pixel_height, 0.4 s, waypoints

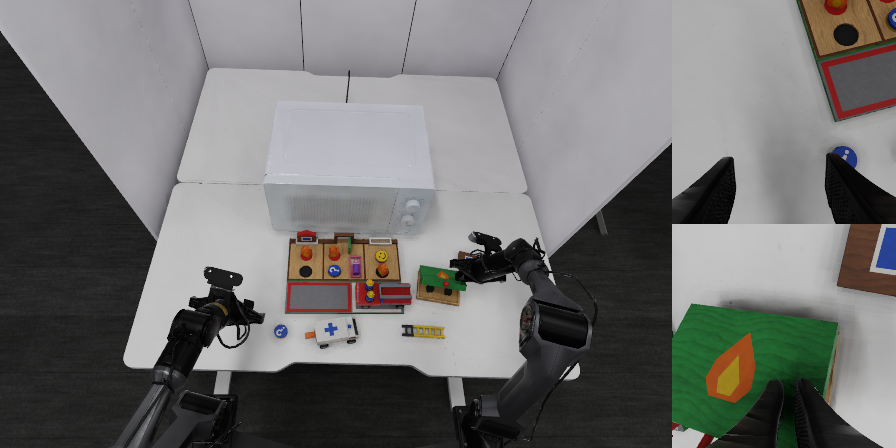R 370 997 448, -33 93 18, 93 35 -10, 9. L -205 881 324, 12 85 52, 97 0 -24, 50. Camera 1073, 2 85 52, 100 -2 0

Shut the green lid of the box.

R459288045501501499501 L239303192500500500499
